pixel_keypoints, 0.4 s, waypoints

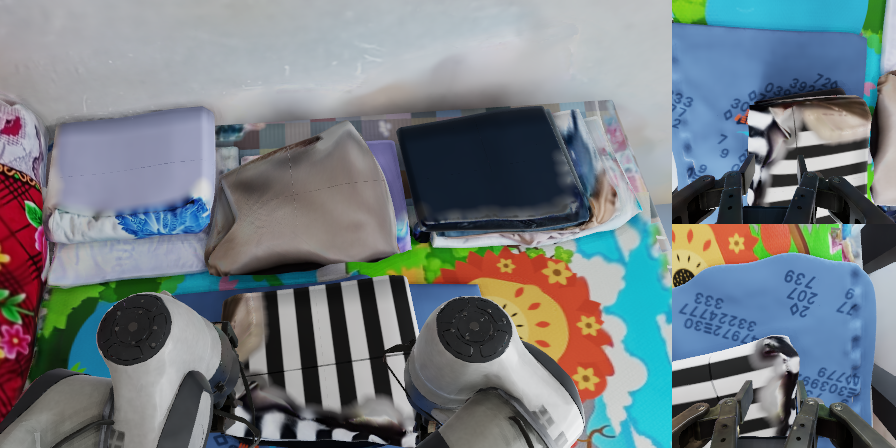R 120 261 912, -2 48 88, -8 87 -48, 49. L -142 225 913, 11 36 93, -2 -93 36, 49. Camera 1106, 0 -51 -86

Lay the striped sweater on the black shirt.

R640699472619697478621777475 L350702471380687476375769471
